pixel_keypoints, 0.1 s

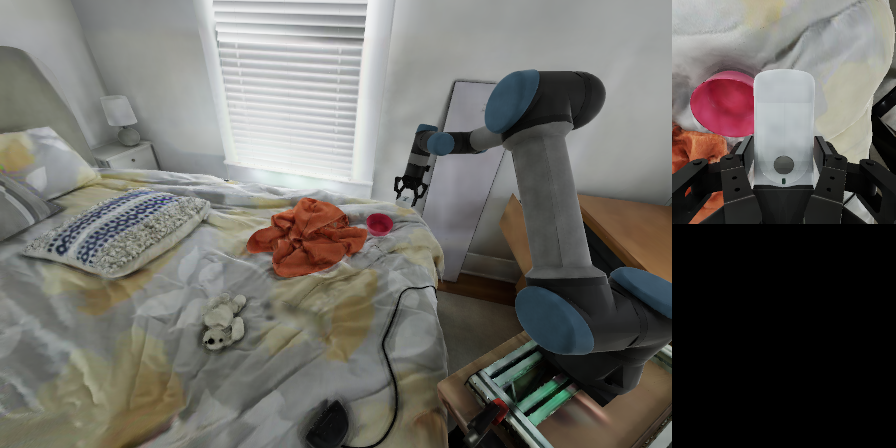R 292 -95 1121, -19 92 36, 88 32 -34, 53. Camera 695, 3 -83 -56

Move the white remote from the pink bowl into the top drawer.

R596425497583465495590469504
